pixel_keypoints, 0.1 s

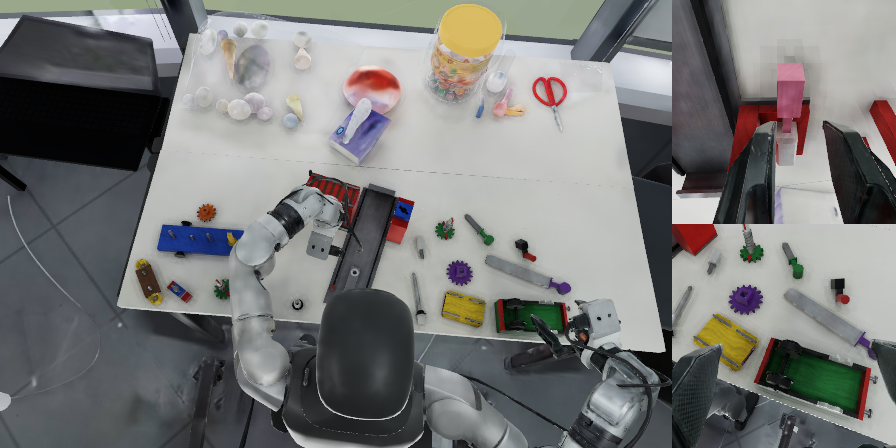R 401 159 818, -25 -46 85, 95 -26 14, 86. L -9 -6 1029, 6 11 99, -95 -31 9, 25. Camera 993, 2 -39 -92

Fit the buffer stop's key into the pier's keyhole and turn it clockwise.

R770701500694644500746618500 L491487477486494480507506479
